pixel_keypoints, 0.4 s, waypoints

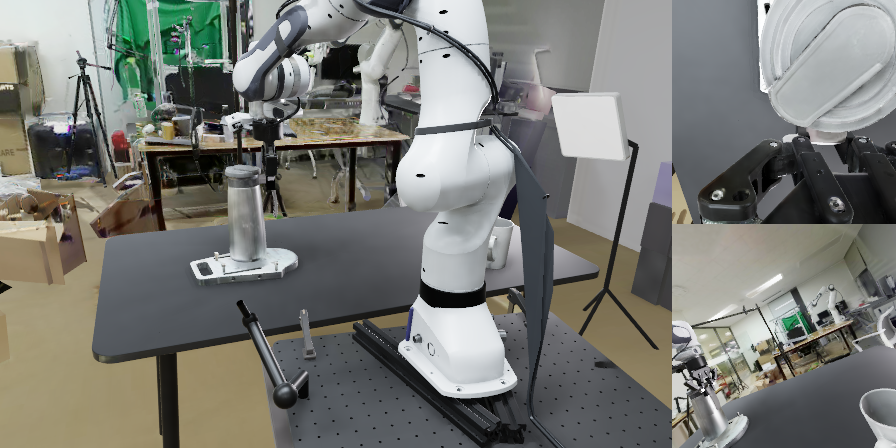R -169 -102 1332, 0 95 32, -23 -31 92, 29. Camera 587, 2 -94 -34

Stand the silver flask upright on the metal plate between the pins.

R434380502436451514435448494
